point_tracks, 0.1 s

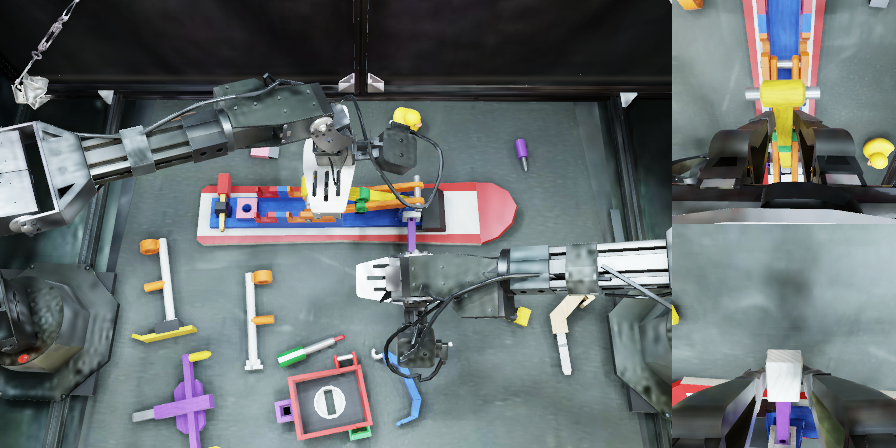R 113 74 821, 11 10 99, -99 2 11, 24. L -6 -50 810, 11 35 93, 2 -94 35, 15. Camera 849, -4 -35 -94
0: (415.1, 273.5, 0.703)
1: (427.3, 274.2, 0.819)
2: (397.5, 274.6, 0.824)
10: (320.1, 151.1, 0.698)
11: (332.0, 178.6, 0.816)
12: (331.4, 200.9, 0.804)

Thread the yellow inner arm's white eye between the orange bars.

0: (416.2, 264.5, 0.705)
1: (426.5, 265.7, 0.822)
2: (400.7, 265.6, 0.826)
10: (319.8, 153.1, 0.701)
11: (331.2, 181.7, 0.818)
12: (330.6, 200.9, 0.808)
